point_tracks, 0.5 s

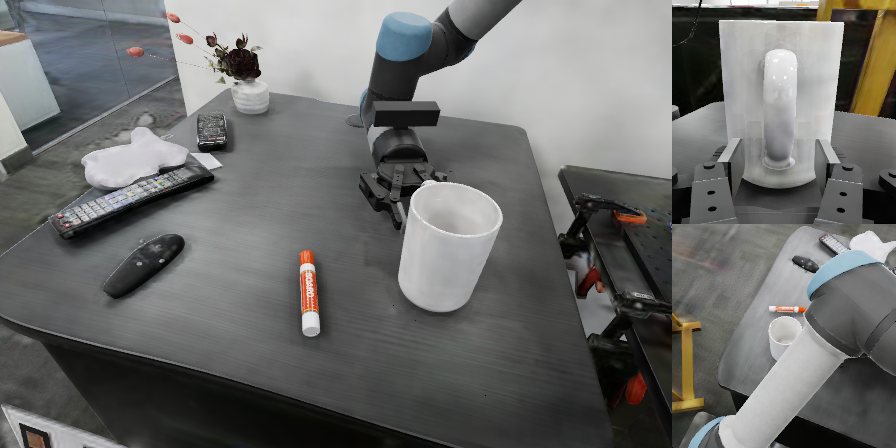R 108 -6 489, 10 71 -69, -99 4 -11, 42. Camera 347, 4 -77 -63
0: (400.5, 161.8, 0.572)
1: (445.0, 218.1, 0.492)
2: (397.4, 219.8, 0.485)

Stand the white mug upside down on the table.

0: (400.5, 166.7, 0.574)
1: (430.0, 223.0, 0.491)
2: (413.1, 223.7, 0.488)
